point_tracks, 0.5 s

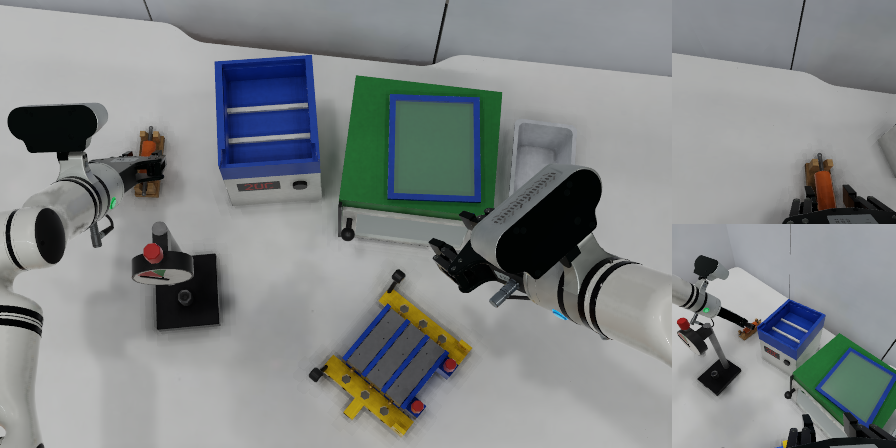R 115 12 792, -43 -21 88, 74 -64 21, 33. L -246 -81 1067, 13 -30 95, 99 -2 -14, 31. Camera 1025, 0 -32 -95
0: (541.0, 268.4, 0.686)
1: (438.7, 254.5, 0.786)
2: (478.3, 218.3, 0.797)
10: (105.0, 183.8, 0.953)
11: (161.0, 159.2, 1.063)
12: (122.2, 160.5, 1.070)

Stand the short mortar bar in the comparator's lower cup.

0: (541.1, 268.2, 0.686)
1: (438.9, 254.3, 0.786)
2: (478.3, 218.1, 0.797)
10: (148.9, 162.7, 0.844)
11: (175.9, 150.4, 0.964)
12: (142.5, 169.6, 0.961)
